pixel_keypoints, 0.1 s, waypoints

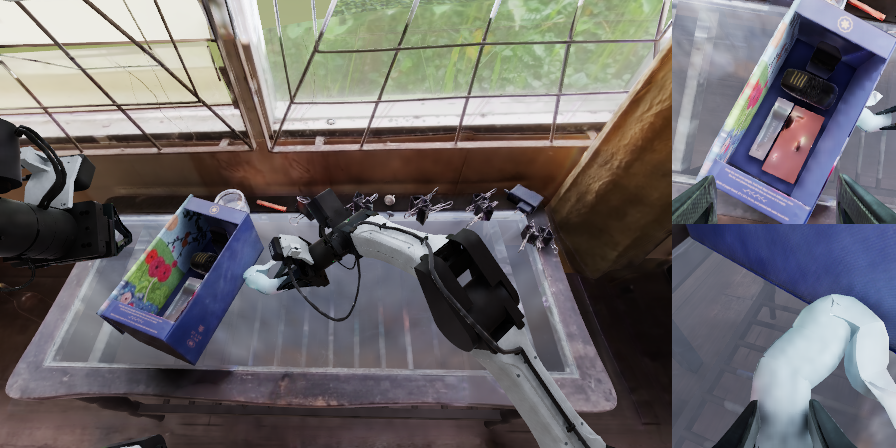R -114 122 767, -79 56 25, -34 -74 58, 24. L -326 22 509, 1 12 99, 99 -15 1, 60. Camera 709, -6 -58 -81

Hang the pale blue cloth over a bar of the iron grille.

R494526465450582473447564462 L196509500298516500238530500
